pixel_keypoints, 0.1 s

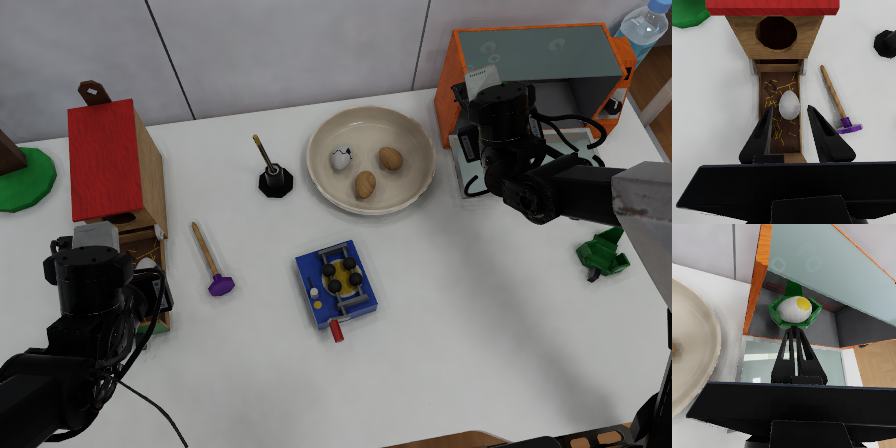R 242 -166 725, 19 -57 80, 89 -26 -39, 8. L -269 70 647, -15 -30 94, 98 -19 10, 48. Camera 673, 0 -45 -89

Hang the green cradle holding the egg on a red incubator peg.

R665382506652335503665329507 L277641500330569500275585500
